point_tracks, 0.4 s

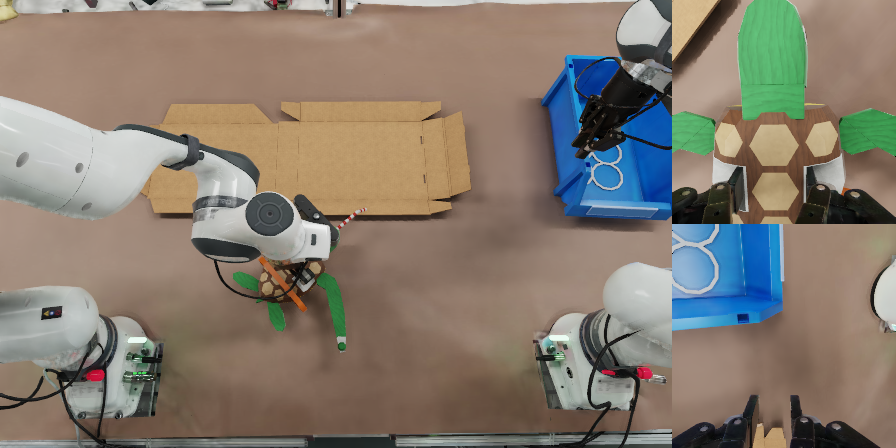R 508 -158 910, -20 60 77, -5 78 -63, 27. L -97 98 986, 0 35 94, 68 69 -26, 47. Camera 1036, 0 -36 -93
0: (621.2, 100.2, 0.817)
1: (577.4, 140.3, 0.924)
2: (584.1, 155.5, 0.895)
10: (287.1, 252.0, 0.874)
11: (302.6, 278.3, 0.978)
12: (283.2, 257.3, 0.995)

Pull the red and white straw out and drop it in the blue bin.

0: (609.4, 100.2, 0.814)
1: (572.0, 141.8, 0.921)
2: (582.2, 156.9, 0.893)
10: (287.1, 252.0, 0.874)
11: (296.7, 272.0, 0.983)
12: (288.9, 263.5, 0.990)
